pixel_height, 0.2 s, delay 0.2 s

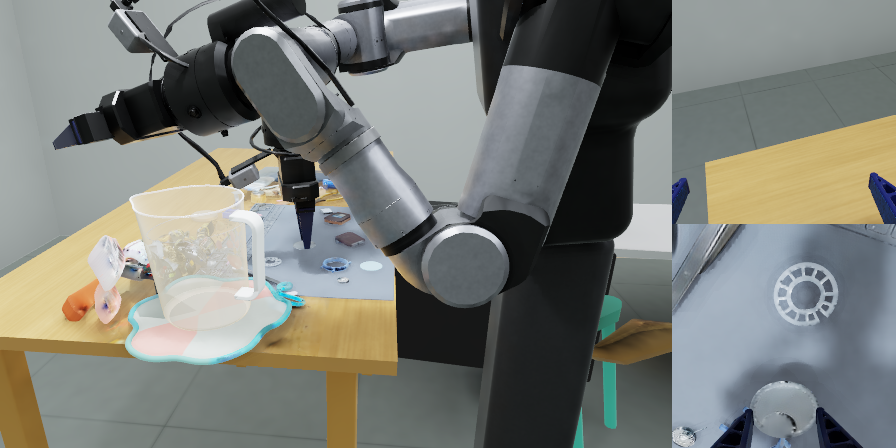R -52 299 750, 1 100 -1, -19 1 98, 37. L -297 106 611, -90 27 34, 36 2 93, 103. Camera 346, 0 34 94, 100 0 0

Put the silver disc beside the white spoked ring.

R300256018501499500491
